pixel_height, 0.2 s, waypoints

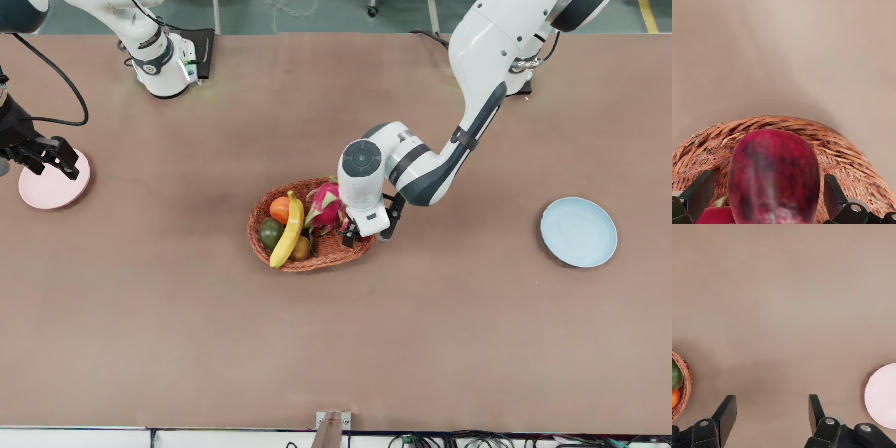R -509 631 335, -2 100 -8, -99 0 16, 60. L 42 964 346, 2 100 1, -37 1 -93, 85. Camera 1050, -1 94 34, 100 2 0

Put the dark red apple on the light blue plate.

R113181370501507499499 L357228077499500502500
